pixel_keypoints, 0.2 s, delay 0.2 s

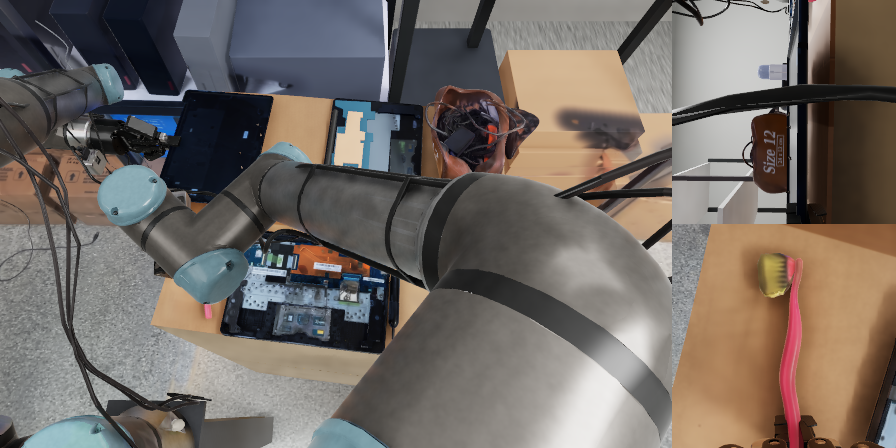R -243 98 774, 1 44 90, 99 -15 6, 9. L -344 -174 890, 99 10 -3, -1 42 91, 7. Camera 762, -1 -41 -91

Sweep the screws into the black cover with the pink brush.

R349542500366580500376577500 L306377517362389513358381521
